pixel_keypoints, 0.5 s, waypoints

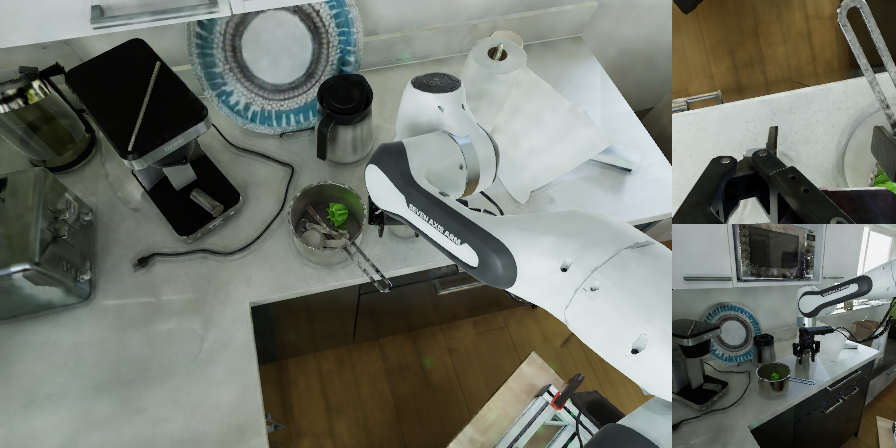R 125 17 858, -5 62 78, -100 0 -6, 70. Camera 930, -1 -46 -89

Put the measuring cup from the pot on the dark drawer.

R527409568525493531493461559
